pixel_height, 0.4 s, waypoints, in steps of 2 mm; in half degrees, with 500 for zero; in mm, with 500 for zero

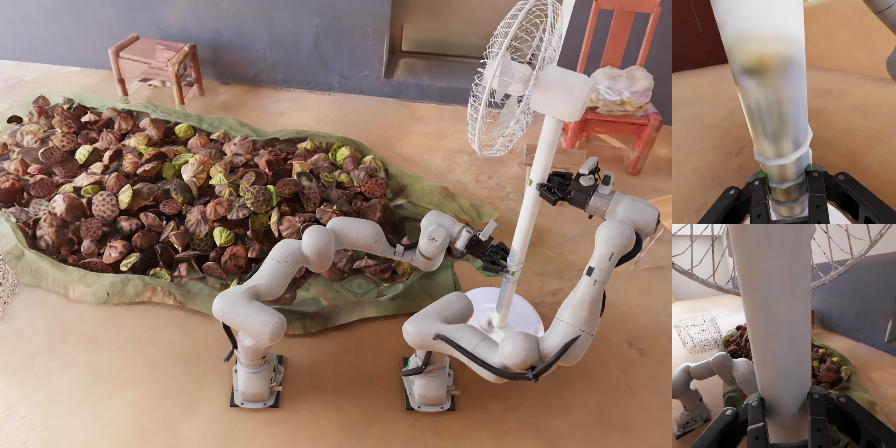R 585 1228 1358, -82 7 58, 58 0 82, 36. L 599 1614 1339, 81 14 -57, -57 -1 -82, 36. Camera 1999, 0 72 69, 100 0 0

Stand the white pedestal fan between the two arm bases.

R540171404503500504464 L517262210499501497464
